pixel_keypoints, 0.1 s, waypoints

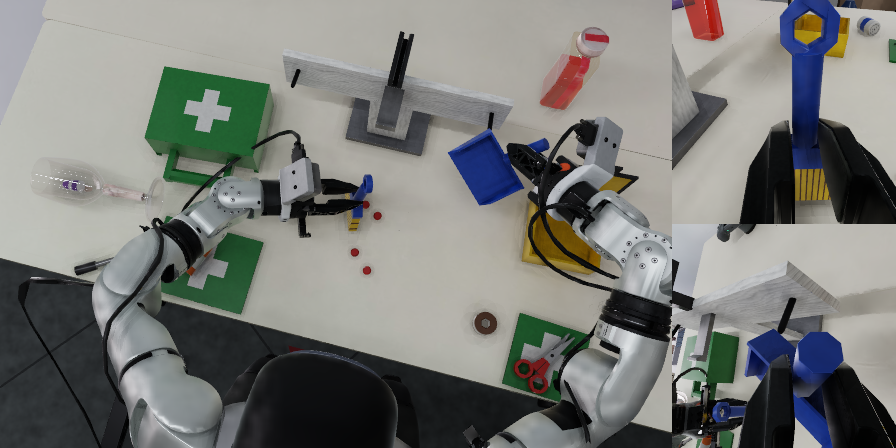R 226 -89 803, -41 -59 69, 73 24 64, 14. L 24 -37 905, 97 -2 23, 9 95 -29, 14. Camera 940, 0 -26 -97

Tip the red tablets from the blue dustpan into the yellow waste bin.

R721484547660399550667410539 L432461499518471502517451497
